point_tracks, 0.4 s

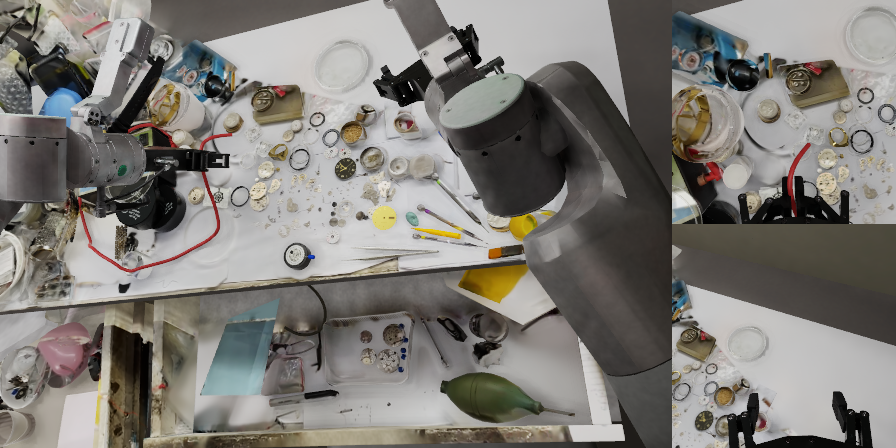R 90 -173 647, -10 -48 87, 86 -48 -17, 70. L -169 -86 812, 46 -10 88, 89 12 -45, 4. Camera 702, -36 -30 -89
0: (452.7, 91.8, 0.542)
1: (384.3, 79.9, 0.654)
2: (461.0, 34.6, 0.639)
10: (138.2, 158.8, 0.706)
11: (213.5, 158.7, 0.806)
12: (199.0, 157.3, 0.817)

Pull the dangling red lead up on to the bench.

10: (154.4, 161.9, 0.727)
11: (224.6, 162.2, 0.828)
12: (212.6, 161.2, 0.837)
